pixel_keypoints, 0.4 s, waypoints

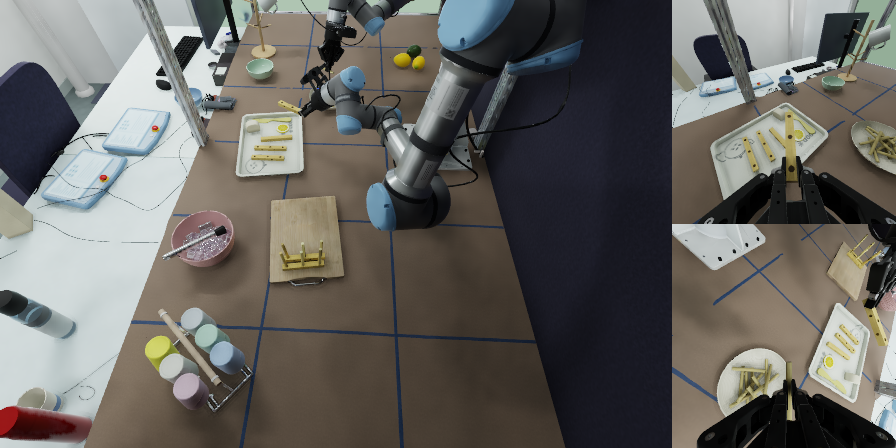R -33 -665 1466, -17 82 55, -76 24 -60, 8. L -125 -426 1295, -59 5 81, 58 -67 46, 18. Camera 1015, -1 -57 -82

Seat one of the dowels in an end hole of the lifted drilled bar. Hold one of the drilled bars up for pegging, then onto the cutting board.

R489208475485256441482255449 L490287476480300482475303490
